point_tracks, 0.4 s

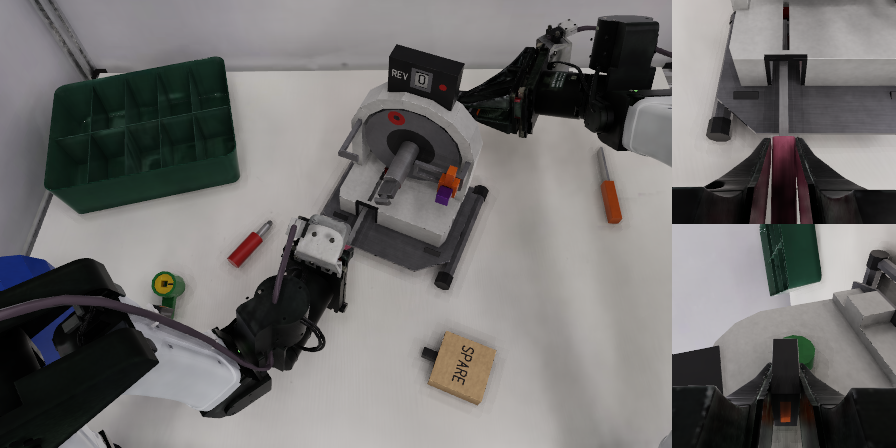R 177 -165 689, -85 -22 48, 29 57 77, 16. L 9 36 698, 43 -69 58, 90 35 -26, 16. Camera 703, -5 -50 -86
0: (556.9, 114.5, 0.631)
1: (463.3, 94.3, 0.675)
2: (465.6, 114.0, 0.703)
10: (301.5, 318.7, 0.628)
11: (353.8, 254.8, 0.694)
12: (330.6, 245.5, 0.703)

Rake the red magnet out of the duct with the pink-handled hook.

0: (557.0, 114.4, 0.631)
1: (463.7, 97.7, 0.680)
2: (465.2, 110.8, 0.698)
10: (307.2, 308.6, 0.632)
11: (353.9, 243.8, 0.699)
12: (341.0, 238.7, 0.704)
